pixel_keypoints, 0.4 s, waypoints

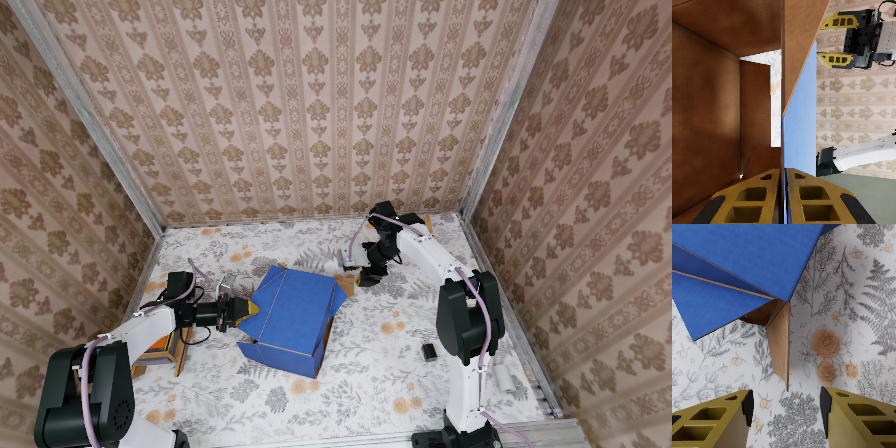R 60 137 884, -50 56 66, -18 -82 55, 40. L -211 222 806, 93 4 36, 31 -58 -75, 3. Camera 896, -1 -67 -74

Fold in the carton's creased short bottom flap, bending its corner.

R542549521520596518515563522 L367635499418628504417631496
